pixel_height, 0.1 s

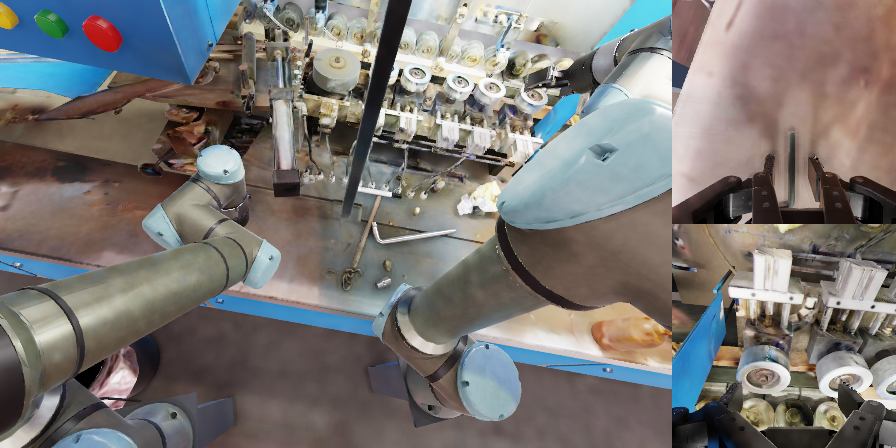R 547 450 611, 2 81 58, -100 0 4, 87. L -184 750 321, -8 100 -2, -19 0 98, 33. Camera 768, 9 89 45, 99 -10 0

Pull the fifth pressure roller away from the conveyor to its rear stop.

R542088300500532500500 L238238019500500500501
